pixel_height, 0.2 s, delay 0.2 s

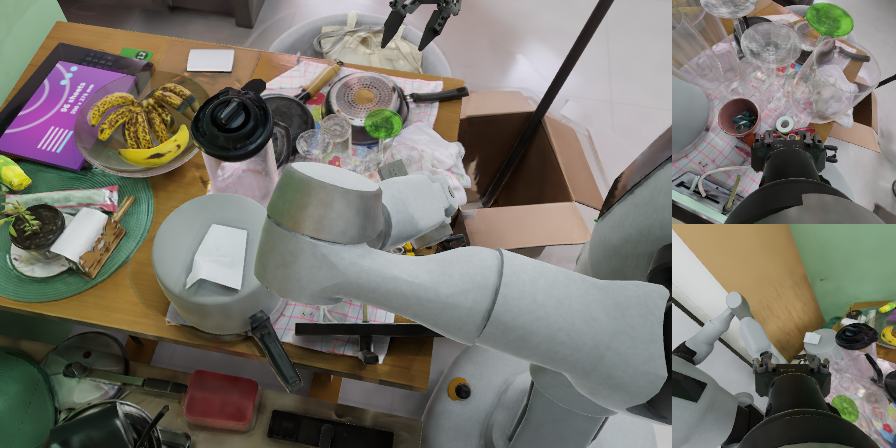R 94 590 668, -49 41 -77, -59 50 63, 80. L 99 980 581, -8 91 40, 92 -9 37, 61. Camera 1040, 0 85 52, 100 0 0

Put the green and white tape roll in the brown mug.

R402045449500500500499 L386233035500500500501
